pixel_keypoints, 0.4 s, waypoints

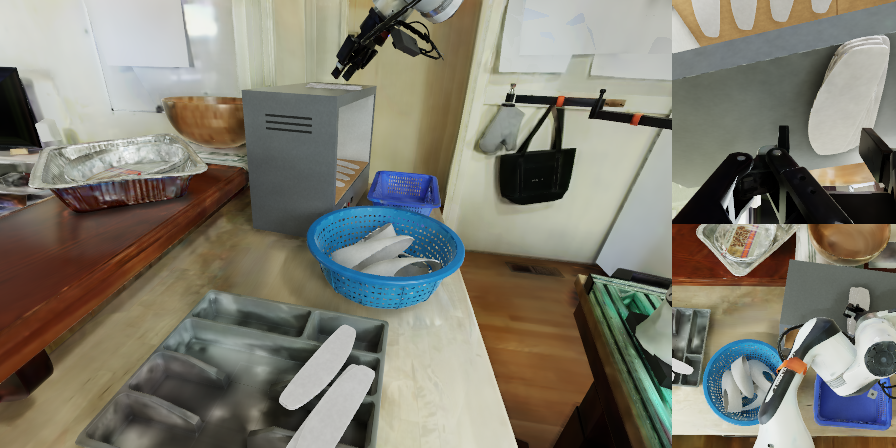R 14 -389 851, -60 58 55, -49 28 -83, 52. Camera 401, 4 -90 -44

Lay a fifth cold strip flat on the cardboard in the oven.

R534215494509279488498275493
